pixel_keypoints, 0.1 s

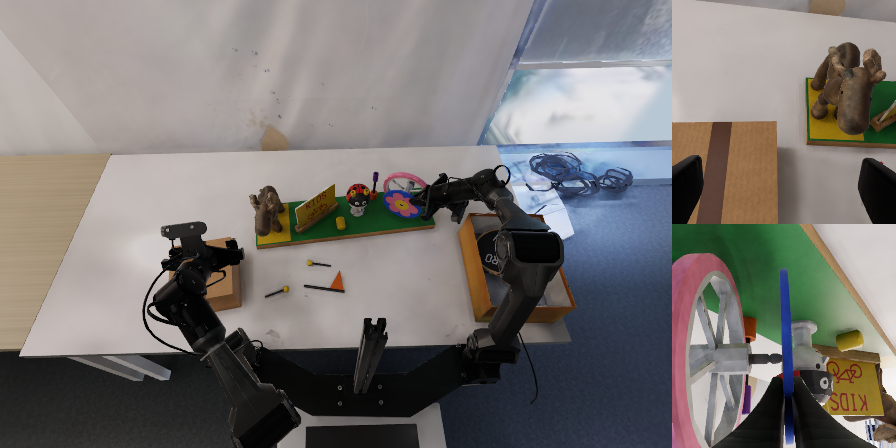R 231 -68 1015, -62 11 78, -45 76 -47, 4. L -281 51 786, -10 -29 95, 99 -13 7, 90. Camera 966, -1 -55 -84

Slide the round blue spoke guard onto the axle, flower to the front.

R615448506581456504579462508 L362566500403529500351539500
